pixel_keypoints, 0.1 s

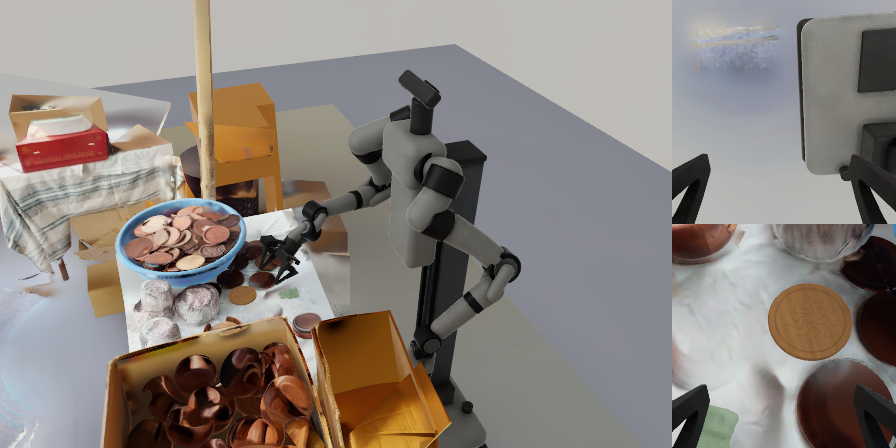R -209 157 1867, -60 80 5, -58 -47 66, 89. L 233 526 1751, -9 83 55, -24 -55 80, 89. Base. Camera 1256, 0 -83 -56

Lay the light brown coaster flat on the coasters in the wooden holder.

R456530503442590502425560506 L585723500572743500585787500 B500500500
